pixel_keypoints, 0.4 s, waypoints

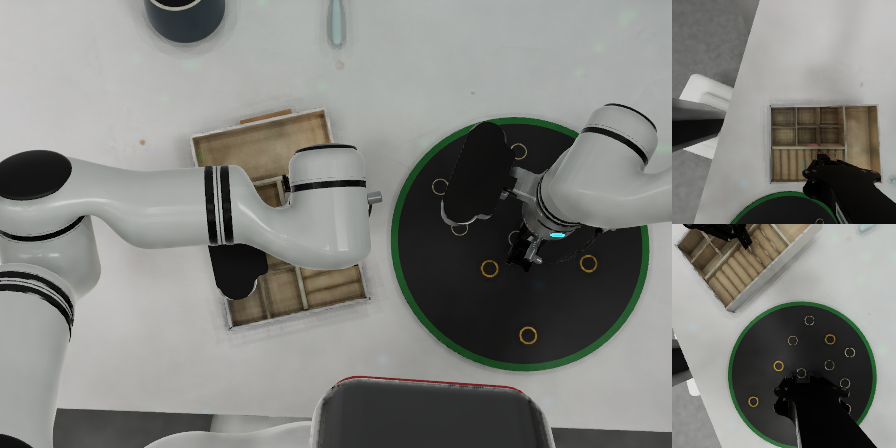R 209 17 1069, 1 21 98, 44 -88 18, 25. L -35 -5 1036, -3 6 100, -22 -97 5, 1. Camera 1067, 0 -20 -98

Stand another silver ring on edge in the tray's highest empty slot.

R708489501679548501693500501 L467481502465482502469505502
